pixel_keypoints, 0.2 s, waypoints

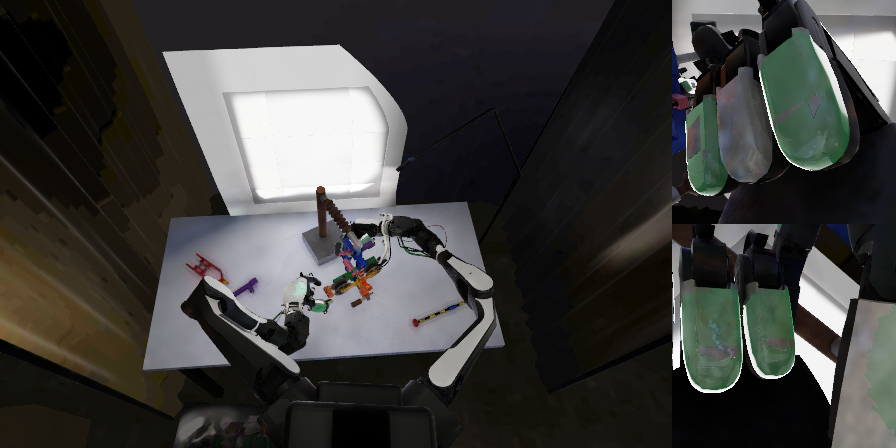R 36 89 1297, -90 25 -36, 43 38 -81, 17, tips 45 98 72, 49 54 77, 24 79 11, 36 79 -5, 51 78 -21. L -43 229 1282, 81 -15 56, -49 -71 51, 59, tips 19 -118 70, 20 -32 74, 16 -78 7, 32 -76 -5, 50 -74 -17. Camera 1306, 0 -56 -83

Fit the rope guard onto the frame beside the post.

R541525500509538495512541505t500500500i500500500 L442616491470587494482620490t500500500i500500500
